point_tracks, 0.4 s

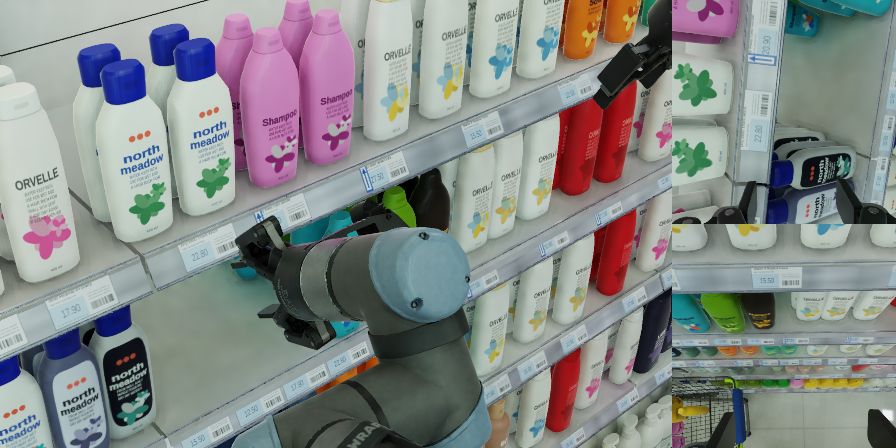R 357 -164 1189, -30 52 80, 78 -35 52, 87. L -87 67 1017, -51 9 85, 44 88 17, 59. Camera 941, 0 -83 -56
0: (676.7, 27.5, 1.093)
1: (593.6, 105.7, 1.161)
2: (646.8, 81.8, 1.217)
10: (310.1, 281.7, 0.914)
11: (271.7, 318.0, 1.023)
12: (238.5, 254.1, 1.010)

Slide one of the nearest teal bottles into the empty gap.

10: (397.5, 290.2, 1.061)
11: (325.3, 298.0, 1.156)
12: (348.2, 238.2, 1.160)
